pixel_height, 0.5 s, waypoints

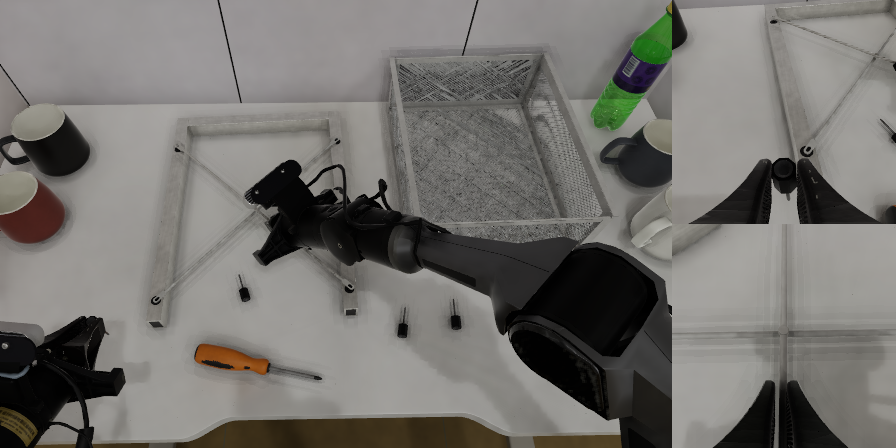R -92 605 386, -53 70 48, 67 -1 75, 4. L -282 516 187, 8 50 86, 100 0 -9, 13. Camera 643, 0 84 54, 100 0 0

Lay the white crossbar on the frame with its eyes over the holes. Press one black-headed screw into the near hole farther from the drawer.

R275224039499501500520 L087329127500501501487
